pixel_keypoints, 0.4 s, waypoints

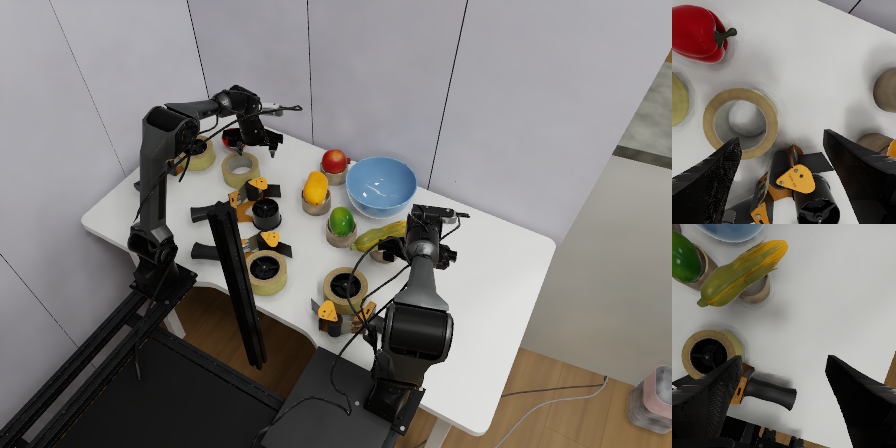R 176 78 1173, 8 32 94, 98 15 -13, 89. L -226 -207 1496, 2 45 89, 99 8 -6, 87. Camera 1144, 1 -63 -77

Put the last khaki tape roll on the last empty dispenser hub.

R583528492553540494604556494 L411354509437395508398391508
